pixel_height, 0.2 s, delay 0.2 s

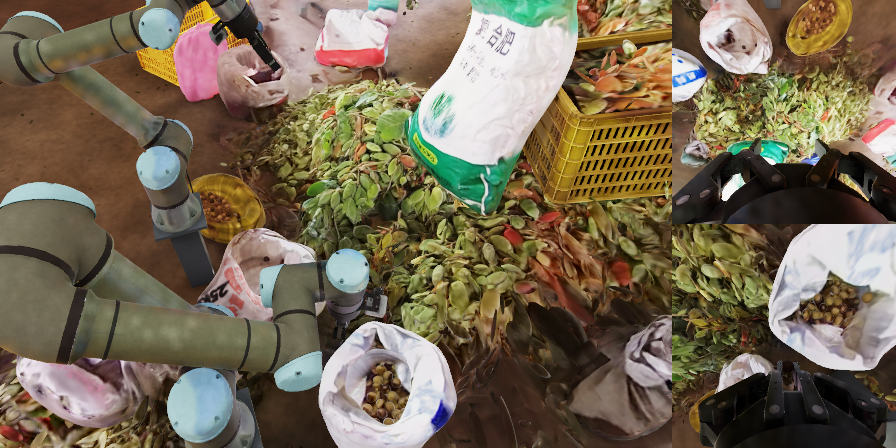R 25 930 485, 0 98 18, -16 18 -97, 19. L -168 619 1113, 46 87 18, -36 -1 93, 88. Camera 1368, 1 76 65, 100 -1 0

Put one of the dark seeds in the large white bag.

R366337488503505497489
